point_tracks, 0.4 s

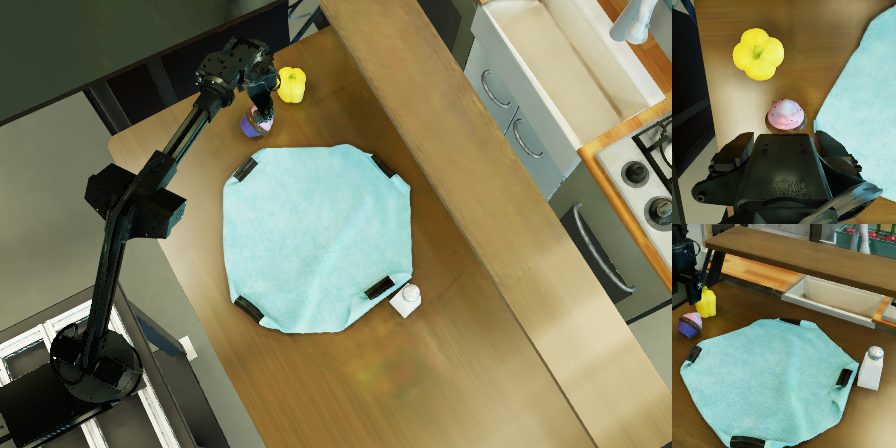R -123 -184 1322, -2 26 96, 47 85 -22, 55. Camera 1322, 0 -27 -96
0: (248.0, 66.2, 1.206)
1: (243.0, 80.9, 1.330)
2: (265.5, 121.8, 1.313)

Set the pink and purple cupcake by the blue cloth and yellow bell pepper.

0: (246.4, 64.2, 1.193)
1: (242.7, 77.1, 1.317)
2: (265.7, 119.5, 1.301)
